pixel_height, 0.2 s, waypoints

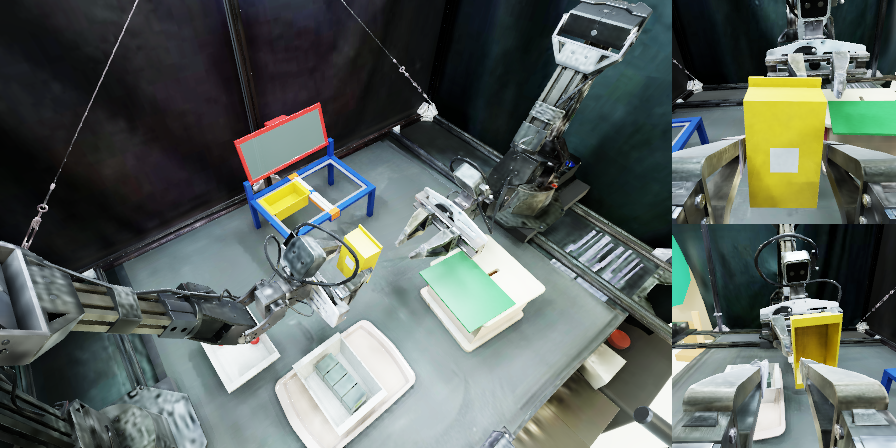R 120 492 368, -83 -1 -55, -55 1 83, 27. L 25 510 351, 78 14 61, 60 7 -79, 55. Camera 681, 0 76 65, 100 0 0

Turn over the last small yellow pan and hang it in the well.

R406248183501501499499 L355260177501501491459
